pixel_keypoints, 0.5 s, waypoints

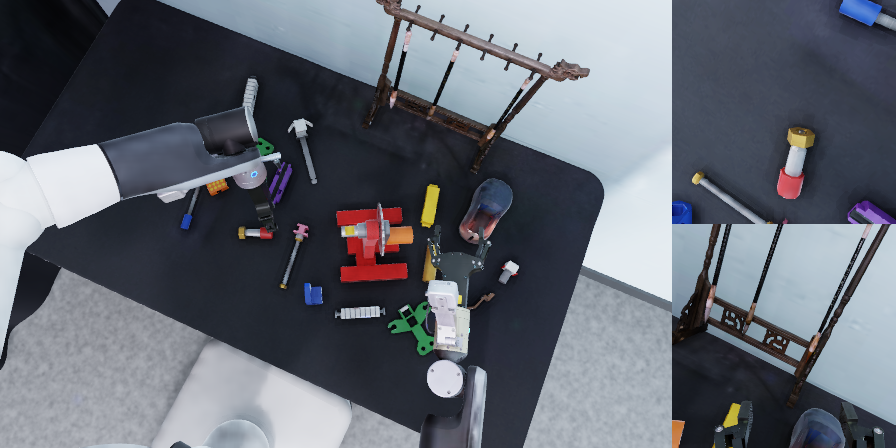R 224 19 906, 15 -95 28, 93 4 -37, 69. L -129 -18 980, 13 49 86, -20 -84 51, 46. Camera 1029, 0 -24 -97

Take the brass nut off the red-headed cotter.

L430459493439476497437519508
